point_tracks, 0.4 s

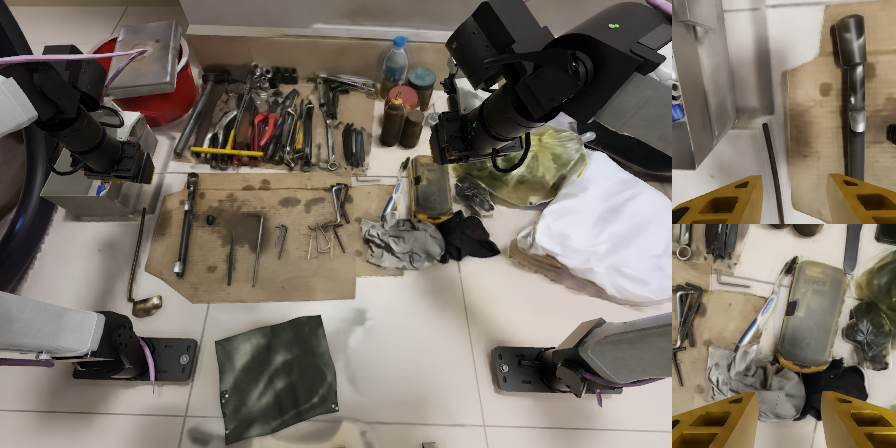R 184 -116 491, -6 5 100, 99 -16 6, 31. L -381 -87 589, -9 30 95, 100 6 7, 33. Camera 617, -1 -46 -89
0: (497.3, 121.4, 0.371)
1: (437.8, 152.4, 0.489)
2: (469.4, 147.7, 0.492)
10: (91.2, 142.7, 0.475)
11: (147.5, 178.8, 0.591)
12: (118.3, 176.7, 0.587)

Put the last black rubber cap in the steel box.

0: (497.2, 121.3, 0.371)
1: (437.9, 152.3, 0.489)
2: (469.4, 147.6, 0.492)
10: (128.5, 160.6, 0.495)
11: (178.7, 192.6, 0.610)
12: (151.6, 191.8, 0.608)
